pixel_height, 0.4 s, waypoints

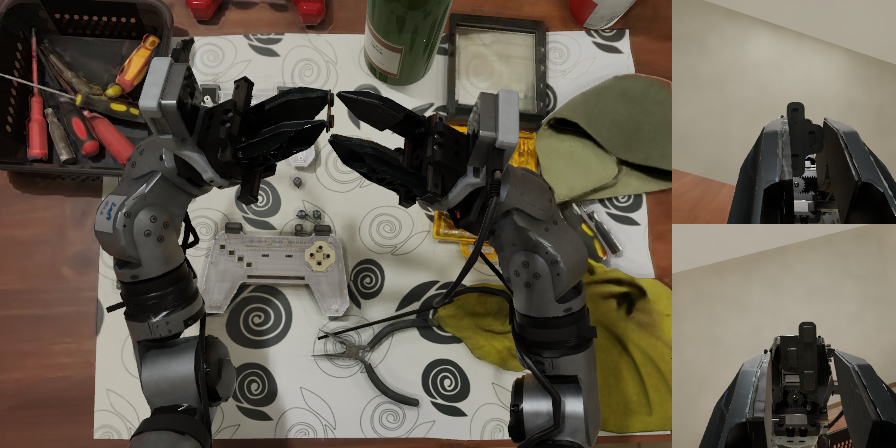R 8 521 181, -82 -51 26, 12 28 95, 33. L -15 514 186, 78 -62 9, -12 -29 -95, 19. Camera 812, 0 98 20, 100 0 0

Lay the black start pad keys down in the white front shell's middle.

R371167242489512475492 L278143258505505530495
